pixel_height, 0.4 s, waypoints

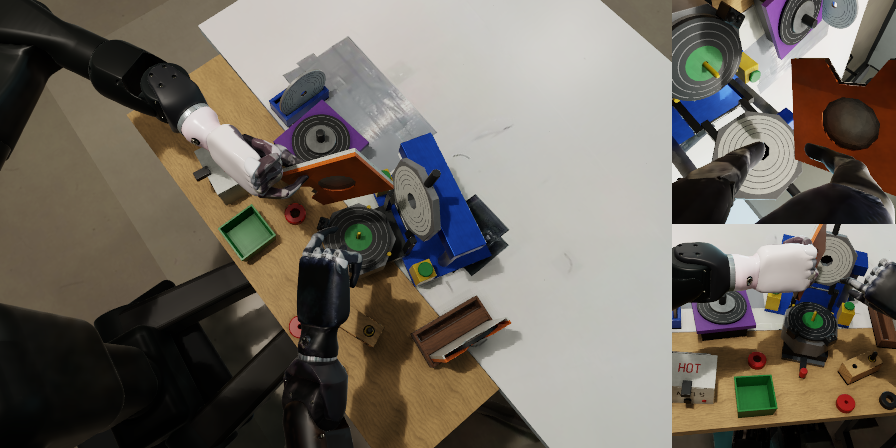R -3 664 165, 26 55 79, -36 -71 61, 28, tips -19 83 181, -20 130 191, -27 87 128, -44 92 126, -64 97 121. L -53 615 253, 95 27 14, 16 -5 -99, 12, tips -2 108 162, -4 146 167, 13 111 115, 30 104 112, 46 110 111. Camera 917, -1 96 27, 100 1 0

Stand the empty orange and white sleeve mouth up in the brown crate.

R330240253521496459506t500501500i500499500 L312147336468472525488t500500500i500500500
